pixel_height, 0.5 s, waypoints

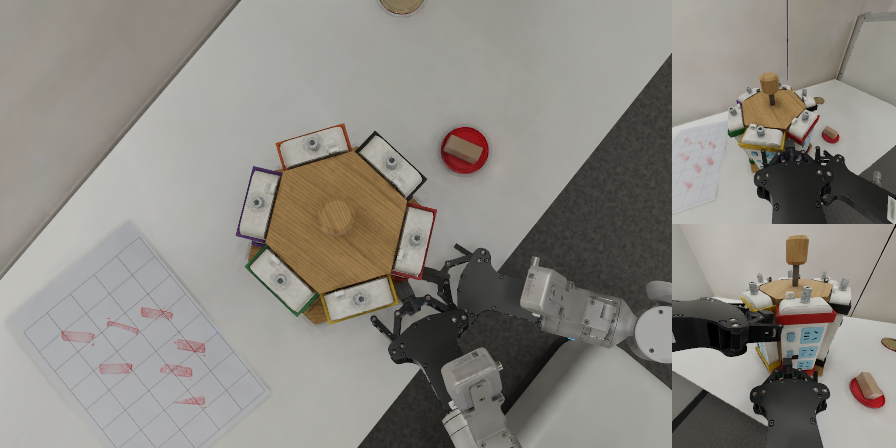R 111 849 18, -93 26 26, 26 0 96, 0. L 74 773 -2, -42 34 84, 89 0 45, 0. Camera 951, 0 100 9, 100 0 0

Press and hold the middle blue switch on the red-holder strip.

R422270102 L405293178500500500500
